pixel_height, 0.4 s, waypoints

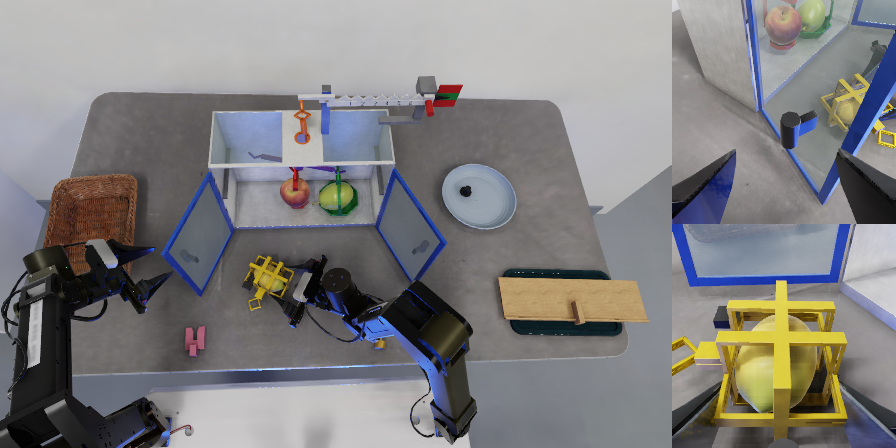R -79 972 295, -83 41 38, 41 0 91, 70. L -318 828 289, 66 51 56, 66 -2 -76, 64. Camera 1002, 4 91 42, 100 -5 0

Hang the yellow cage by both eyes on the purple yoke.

R278274077491510505459 L158264174500500500501
